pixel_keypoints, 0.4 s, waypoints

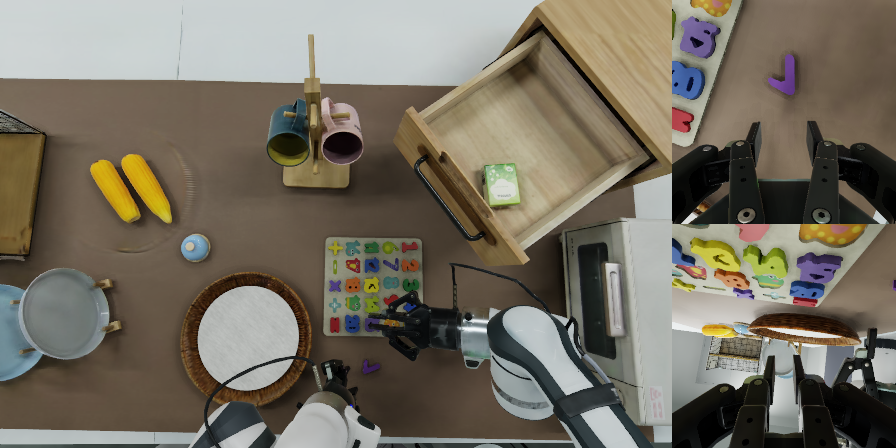R 80 198 738, -90 2 43, 1 100 -2, 19. L 26 332 770, 24 5 97, 34 93 -13, 42. Camera 859, 0 -15 -99

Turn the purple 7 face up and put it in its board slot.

R600644524539625452539649426 L519751524535741519524696520
